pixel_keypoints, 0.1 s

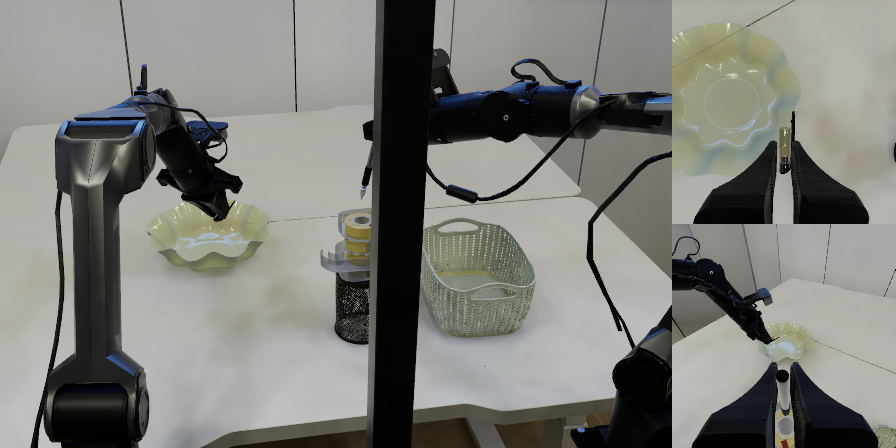R 53 -128 1111, -69 1 72, 69 -29 67, 7. L -187 -25 1327, 31 60 74, 88 11 -46, 10. Camera 737, 0 -89 -47

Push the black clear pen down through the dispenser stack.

R607354503533372505542367501 L352408544379481546369480540
